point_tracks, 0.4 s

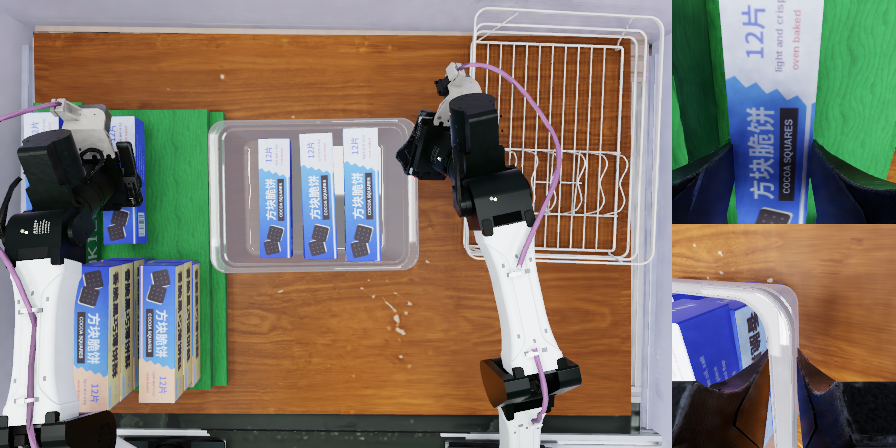R 117 -118 860, -38 -45 81, 91 -2 42, 17. L -355 -73 862, -3 -48 88, 100 -3 2, 52. Camera 971, 0 2 -100
0: (447.5, 180.2, 0.763)
1: (397.4, 151.6, 0.852)
2: (416.6, 152.5, 0.867)
10: (93.4, 213.3, 0.757)
11: (142.5, 179.2, 0.863)
12: (98.7, 180.4, 0.862)

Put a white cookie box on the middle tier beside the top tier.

0: (447.1, 179.2, 0.766)
1: (402.2, 150.9, 0.859)
2: (412.5, 151.4, 0.867)
10: (92.7, 213.4, 0.753)
11: (130.6, 178.6, 0.858)
12: (112.2, 179.0, 0.858)
